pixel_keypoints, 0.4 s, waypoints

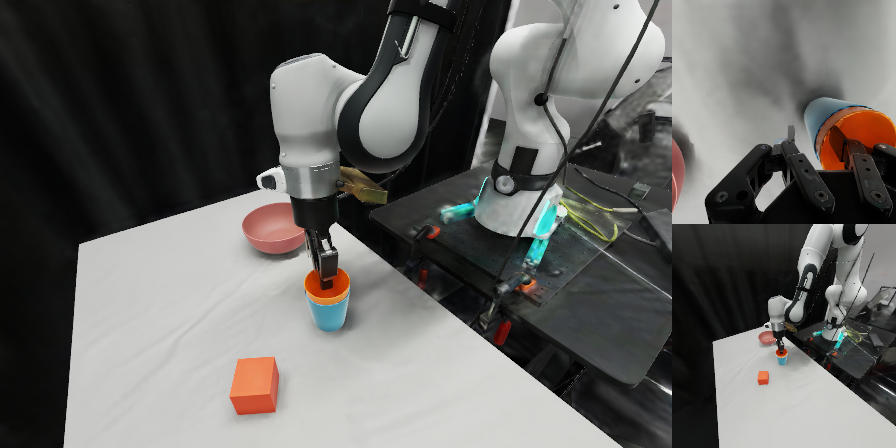R -23 96 537, 8 89 45, 31 41 -86, 42. Camera 459, -3 -82 -57

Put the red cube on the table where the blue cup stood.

R462459364465535424476589342
